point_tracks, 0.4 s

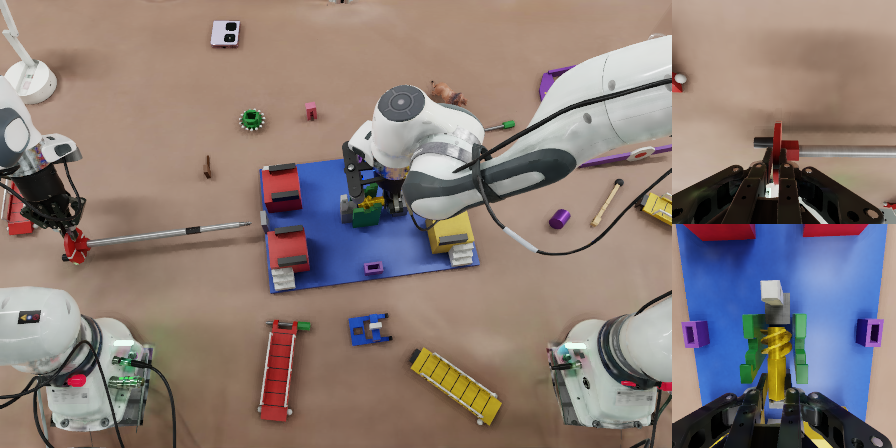R 117 -56 1021, 5 37 93, -15 -92 37, 21. L -578 22 1006, 8 77 63, 99 -13 4, 8. Camera 1027, -1 -35 -94
0: (392.3, 173.1, 0.910)
1: (390.6, 207.1, 1.014)
2: (387.1, 190.4, 1.029)
10: (43.8, 189.1, 0.930)
11: (76.7, 233.4, 1.006)
12: (63.4, 235.1, 1.005)

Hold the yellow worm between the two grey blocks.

0: (390.0, 173.5, 0.912)
1: (386.6, 203.0, 1.020)
2: (384.9, 194.9, 1.027)
10: (43.7, 189.2, 0.929)
11: (74.7, 233.8, 1.006)
12: (65.4, 235.0, 1.005)
